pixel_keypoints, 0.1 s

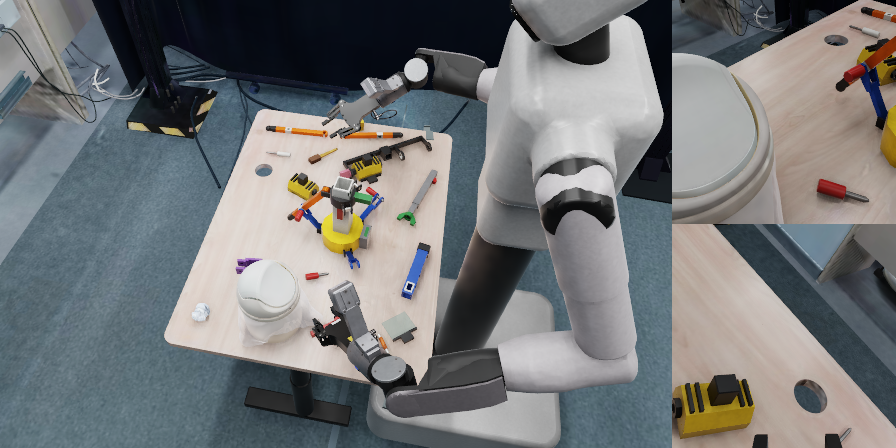R -14 -249 1381, -84 52 14, -50 -86 12, 31. L -20 196 1112, -46 -26 85, 84 -44 32, 37. Camera 1121, 0 -60 -80

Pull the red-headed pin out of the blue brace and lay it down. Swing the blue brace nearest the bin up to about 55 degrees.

R537322503503372503494351501 L525674514509627512489643516
